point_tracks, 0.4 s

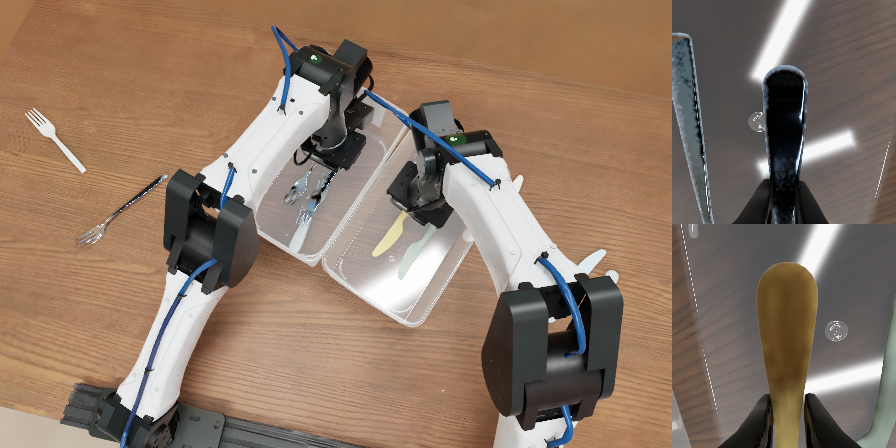R 129 -28 755, -12 23 97, 82 58 -4, 17. L 0 -106 782, 11 36 93, 85 46 -27, 13. Camera 748, 0 -30 -95
0: (432.3, 186.4, 0.639)
1: (400.9, 201.8, 0.756)
2: (418.2, 213.8, 0.755)
10: (327.9, 128.9, 0.671)
11: (343.8, 169.7, 0.777)
12: (328.6, 162.2, 0.786)

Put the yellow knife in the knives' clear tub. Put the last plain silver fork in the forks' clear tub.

0: (425.7, 189.5, 0.646)
1: (399.7, 207.2, 0.762)
2: (409.0, 213.7, 0.761)
10: (333.7, 129.9, 0.669)
11: (346.9, 169.4, 0.777)
12: (337.7, 164.7, 0.783)
